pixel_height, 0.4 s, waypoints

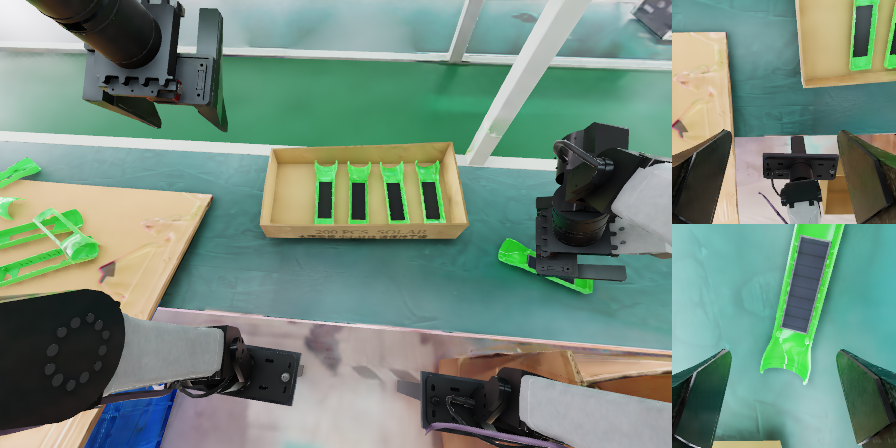R 375 468 198, 56 83 1, -22 17 -96, 86. L -194 237 283, 5 90 44, 99 0 -11, 87. Camera 549, -2 88 47, 100 2 0

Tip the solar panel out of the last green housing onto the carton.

R552242081500529490499 L187117312
